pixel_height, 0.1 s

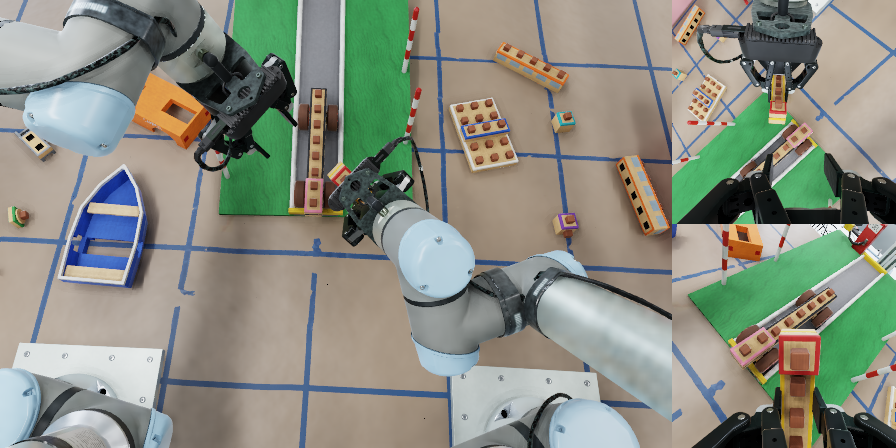R 54 748 367, -21 75 62, 68 -35 65, 32. L -75 595 384, 39 92 2, -66 29 -69, 55. Camera 900, 1 92 39, 100 -1 0

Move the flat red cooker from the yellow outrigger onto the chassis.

R359203145491494496468 L261144298492491499501
